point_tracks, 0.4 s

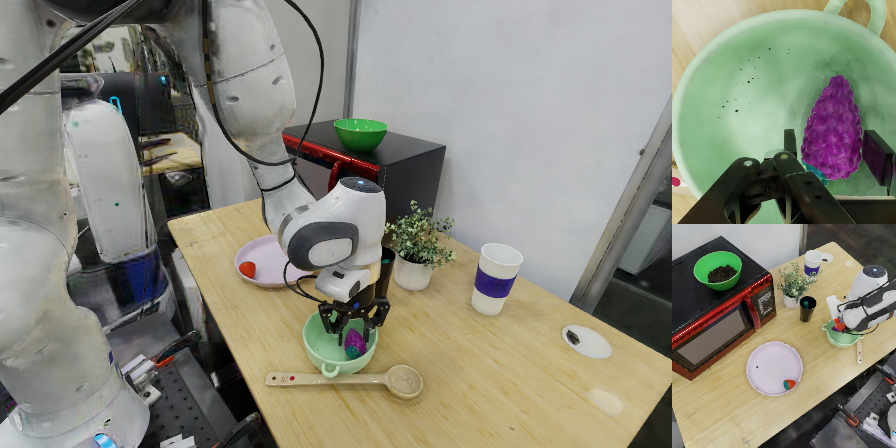R 34 236 709, -1 87 50, 99 -8 15, 51. Camera 598, 1 -87 -50
0: (354.8, 293.4, 0.649)
1: (335.7, 339.8, 0.704)
2: (369.3, 335.5, 0.715)

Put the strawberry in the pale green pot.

0: (343.1, 248.4, 0.612)
1: (323.3, 301.1, 0.666)
2: (358.6, 297.3, 0.678)
